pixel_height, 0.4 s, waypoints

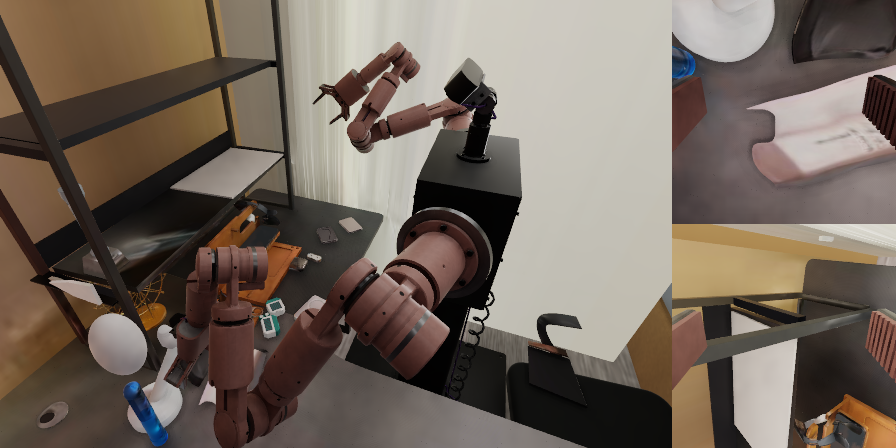R -50 389 1264, -69 66 31, 64 75 -16, 81. L -293 666 443, -29 95 11, 37 0 93, 81. Camera 778, 0 56 83, 100 0 0

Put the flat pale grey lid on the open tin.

R321154251510471461500 L197369109500500500500
